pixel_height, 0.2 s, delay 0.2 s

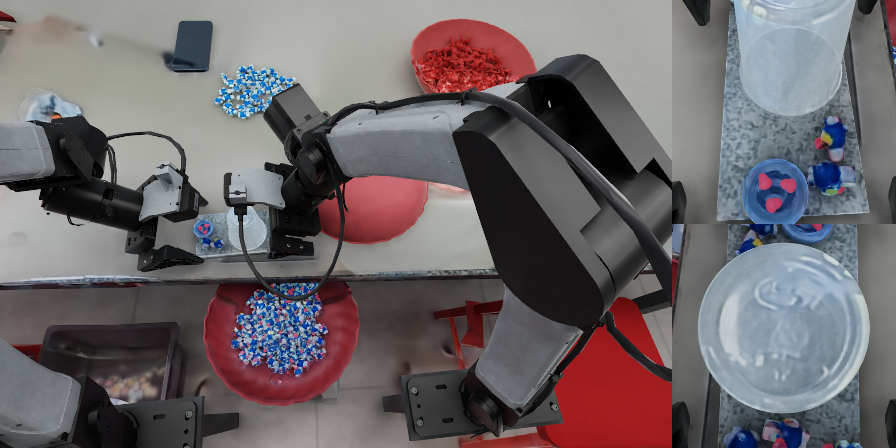R -77 545 258, -50 86 -9, -14 2 99, 98. L -194 548 250, 69 72 6, 9 0 -100, 98. Camera 578, 4 90 43, 100 -4 0

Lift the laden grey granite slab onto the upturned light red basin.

R271230017501503498500 L205233018500498500500
